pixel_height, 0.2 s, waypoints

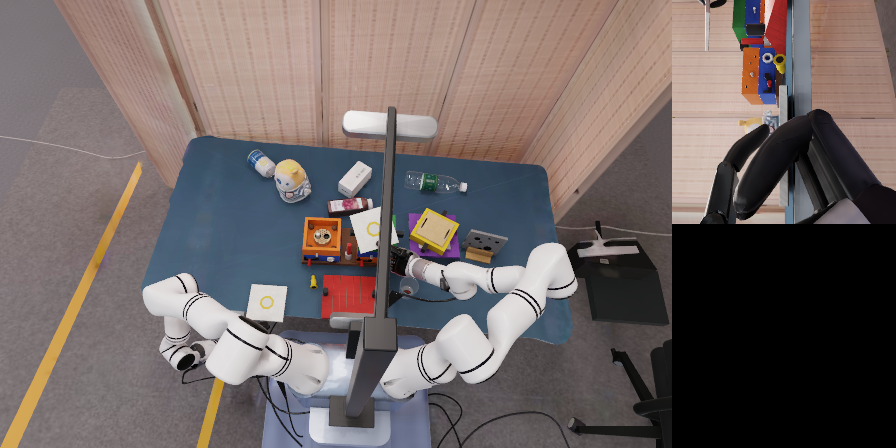R 131 1102 562, -71 -25 65, 9 89 44, 8, tips -14 96 114, -32 106 143, -32 73 91, -46 74 76, -62 80 65. L -208 1296 367, 56 0 83, 0 100 0, 27, tips 17 90 117, 41 115 146, 35 74 84, 48 75 70, 64 78 60. Camera 1301, 1 87 49, 100 -1 0

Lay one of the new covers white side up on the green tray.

R377244186477515509492t500500500i500500500m500500500 L267325005500500500507t500500499i500499500l500500500
